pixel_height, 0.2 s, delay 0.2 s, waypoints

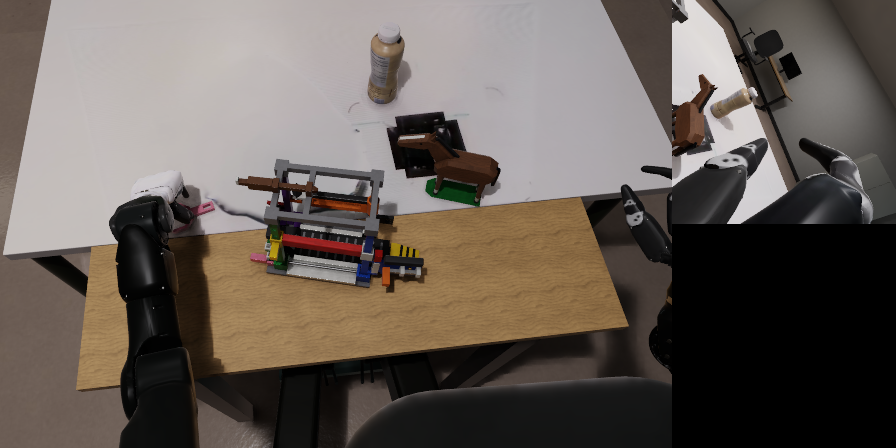R 381 556 340, -59 1 81, 36 -89 28, 26, tips -1 92 171, -1 139 178, -14 100 120, -32 100 120, -50 102 118. L -277 841 458, 23 97 9, -35 -1 94, 37, tips -1 95 166, -5 147 175, 7 102 116, 26 106 115, 44 111 111. Camera 872, 0 90 45, 100 0 0

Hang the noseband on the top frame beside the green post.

R636179316500500500503t500500500i500498500r500500500 L194208017499497499497t500500500
